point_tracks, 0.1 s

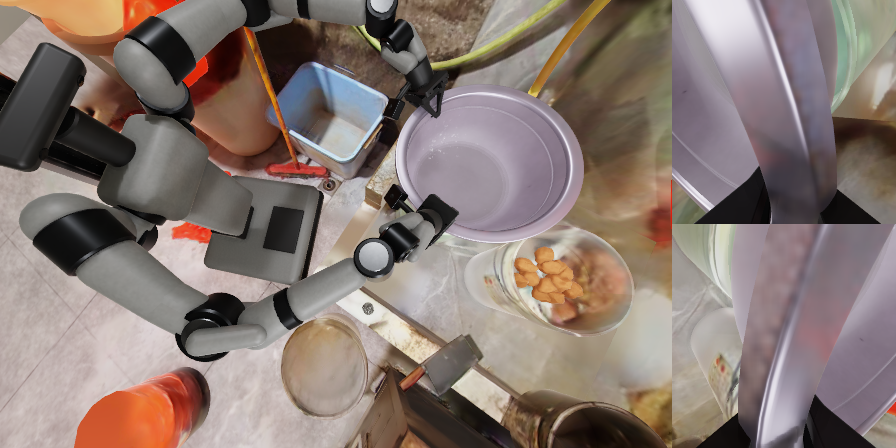R 243 -15 523, 64 -14 75, 43 -74 -51, 17. L 255 -289 584, 60 52 61, -35 -52 78, 15. Camera 1063, -12 -23 -97
0: (422.2, 225.0, 0.433)
1: (435.4, 223.3, 0.532)
2: (445.9, 211.3, 0.513)
10: (416.7, 69.5, 0.511)
11: (429.8, 111.8, 0.597)
12: (439.0, 113.5, 0.571)

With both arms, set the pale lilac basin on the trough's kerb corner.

0: (415.0, 229.0, 0.433)
1: (432.2, 223.9, 0.528)
2: (437.8, 217.4, 0.517)
10: (410.5, 73.0, 0.512)
11: (426.7, 114.8, 0.593)
12: (431.9, 115.9, 0.577)
